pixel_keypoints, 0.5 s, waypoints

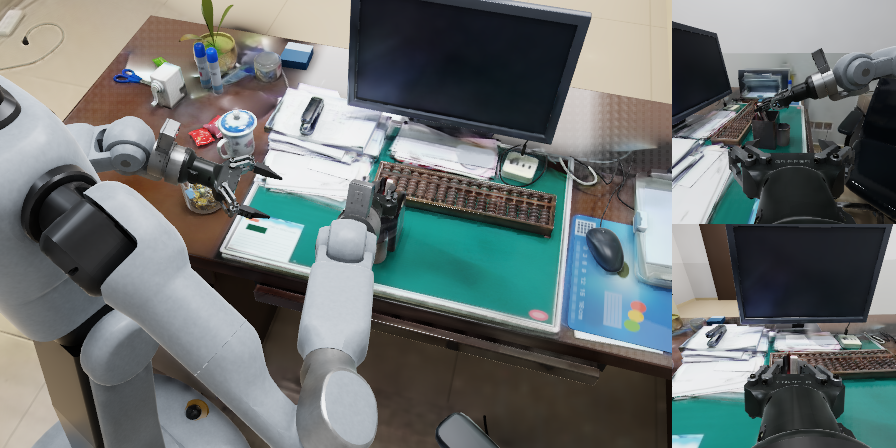R 102 -80 1318, 31 -41 86, 94 25 -22, 25. L -115 -51 1266, 94 32 12, -18 75 -63, 101. Camera 1110, -1 -64 -77

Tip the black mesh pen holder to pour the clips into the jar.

R533477497532436500568449495 L382430500434496498448426501
